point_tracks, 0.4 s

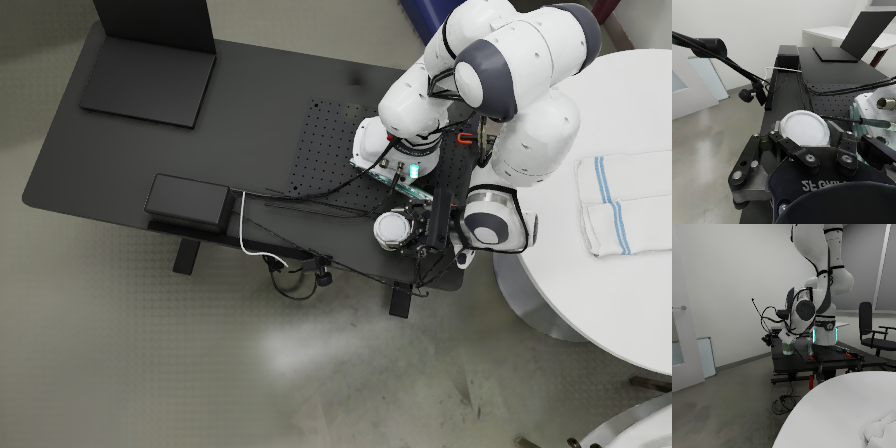R 131 9 1355, -85 -1 53, 19 -94 29, 80. Camera 1391, -1 -29 -96
0: (436.8, 228.5, 1.292)
1: (386.7, 247.2, 1.341)
2: (393.5, 208.5, 1.370)

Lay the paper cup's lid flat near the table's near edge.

0: (440.6, 226.0, 1.271)
1: (390.6, 239.4, 1.325)
2: (395.4, 211.7, 1.345)
